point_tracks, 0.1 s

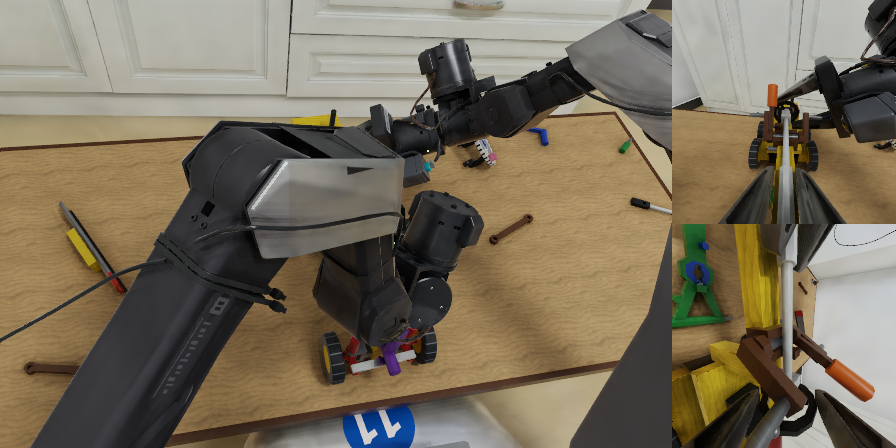R 8 -93 748, -92 22 33, -39 -41 -83, 52. L 31 -4 687, -28 -42 86, 96 -20 22, 21. Camera 992, 12 -57 -81
0: (426.3, 132.2, 0.709)
1: (351.4, 169.3, 0.778)
2: (331.4, 142.7, 0.719)
10: (396.4, 267.0, 0.584)
11: (375.7, 217.9, 0.692)
12: (345.0, 224.4, 0.683)

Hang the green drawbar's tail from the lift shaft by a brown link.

0: (445.5, 124.2, 0.698)
1: (368.6, 162.7, 0.771)
2: (347.7, 132.5, 0.705)
10: (400.4, 272.3, 0.559)
11: (378.0, 222.1, 0.668)
12: (345.8, 229.2, 0.659)
